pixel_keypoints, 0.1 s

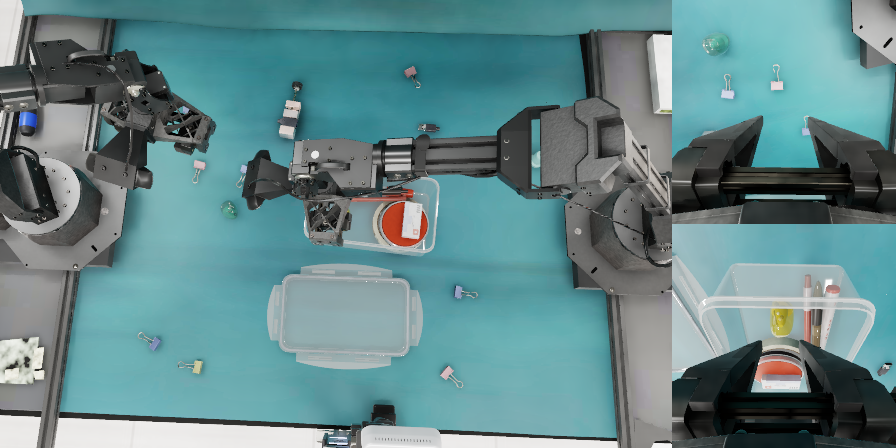R 14 -24 940, 24 27 93, 12 -96 25, 35. L -251 -130 905, -1 24 97, -95 -29 7, 45. Camera 969, 0 -24 -97

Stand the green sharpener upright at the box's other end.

R491424448507488457510441456 L316325500318365500359384500
